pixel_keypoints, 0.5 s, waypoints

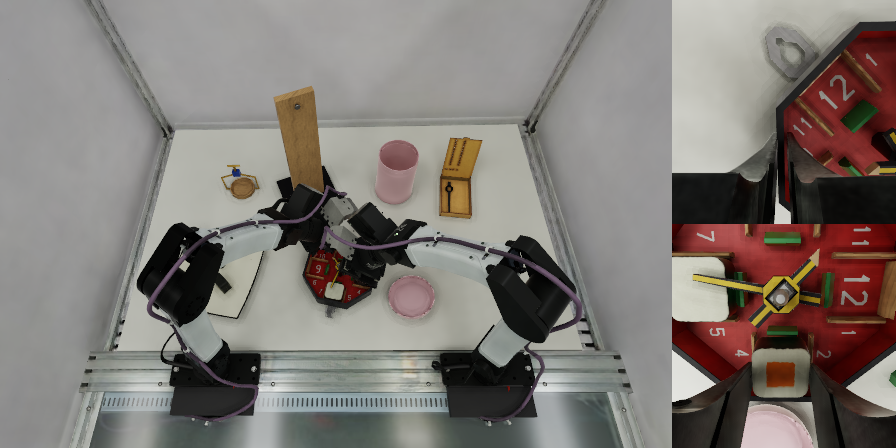R 64 118 969, -45 34 82, 24 -84 48, 41. L -29 50 1027, 53 14 84, 52 73 -45, 5. Camera 970, -3 -49 -87

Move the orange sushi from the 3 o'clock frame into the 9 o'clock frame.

R555547478525573490527562469 L461521500490533502487526498
